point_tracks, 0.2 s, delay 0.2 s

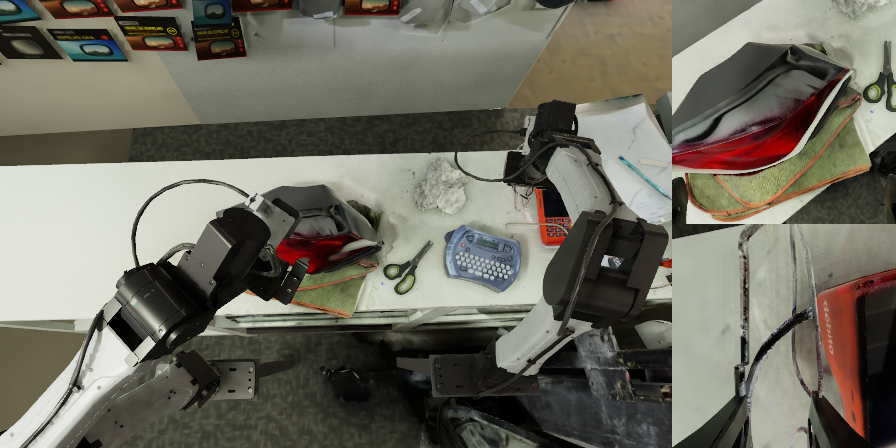R 412 -104 894, 21 6 97, 97 14 -22, 31. L -92 35 629, 34 -23 91, 83 53 -18, 98. Camera 890, -1 -31 -95
0: (537.1, 166.1, 0.777)
1: (510.2, 175.5, 0.900)
2: (534.7, 178.2, 0.888)
10: (233.1, 272.6, 0.519)
11: (308.1, 267.0, 0.618)
12: (247.1, 226.4, 0.639)

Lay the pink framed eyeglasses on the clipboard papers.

0: (543.3, 159.9, 0.747)
1: (517.8, 170.2, 0.868)
2: (538.1, 172.5, 0.859)
10: (233.0, 272.6, 0.519)
11: (308.2, 267.0, 0.618)
12: (247.0, 226.4, 0.639)
